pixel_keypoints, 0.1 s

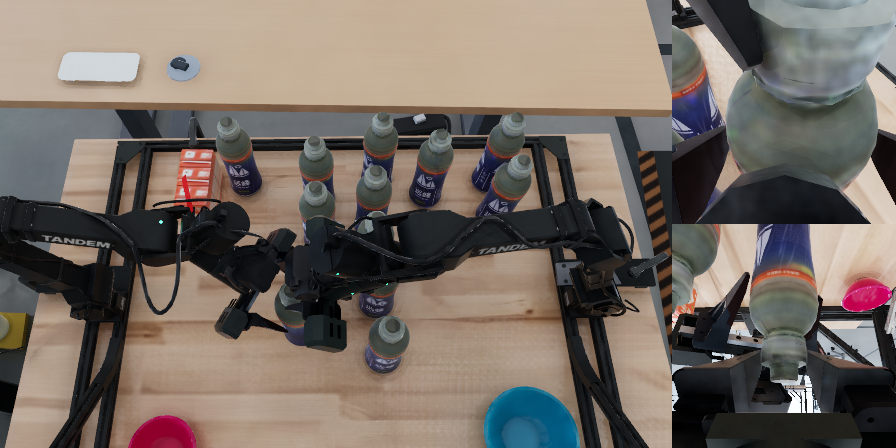R -63 103 786, -71 31 64, 1 90 -43, 39. L -69 132 849, 76 56 31, -45 81 -38, 76. Camera 1018, -1 -42 -91

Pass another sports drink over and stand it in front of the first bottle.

R516574500458594490457613511 L399566502447663503473589501
